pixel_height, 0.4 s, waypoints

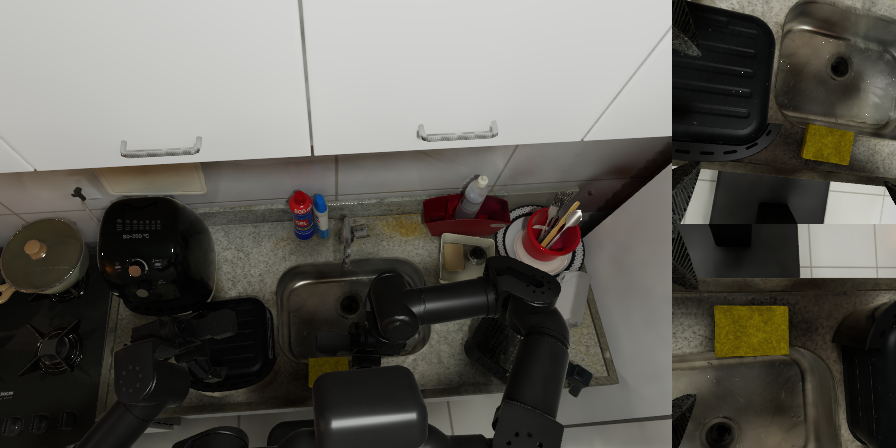R 30 1256 206, -25 97 0, 0 0 100, 91. L -259 1152 213, 30 95 7, 23 0 -97, 90. Camera 1377, 0 91 42, 100 0 0

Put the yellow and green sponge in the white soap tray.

R342362109501499497499 L216350230500495499501
